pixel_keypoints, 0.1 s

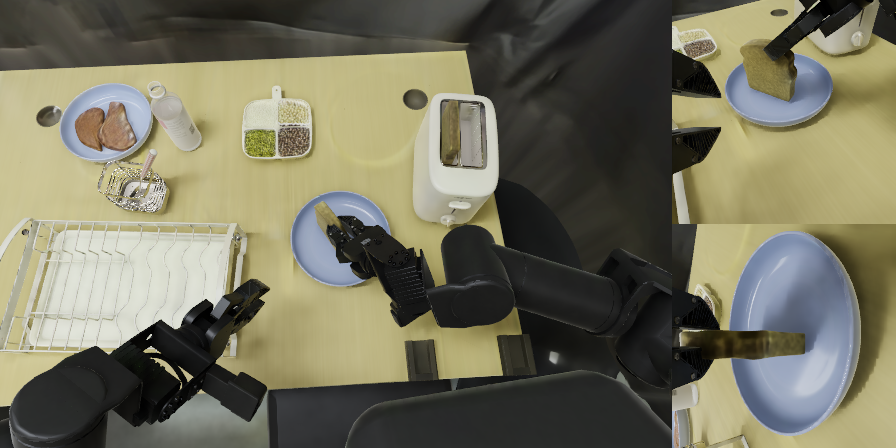R 0 8 781, -39 -33 86, -84 52 -18, 15. L -132 121 687, 39 -26 88, -37 83 41, 29. Camera 844, 0 -33 -94

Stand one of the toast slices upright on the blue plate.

R527544508506503506494514508 L376658500418624501427588498
